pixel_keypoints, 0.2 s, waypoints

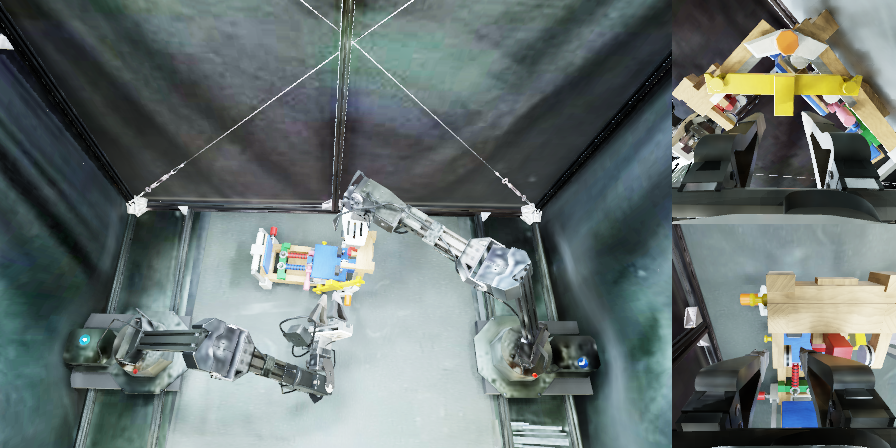R 32 23 1157, -9 43 90, -9 89 -44, 27. L -15 188 1173, 6 -90 44, -72 27 65, 35. Camera 1236, 3 -44 -90

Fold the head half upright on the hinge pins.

R518480502512500502510525502 L491680500486612502503607498
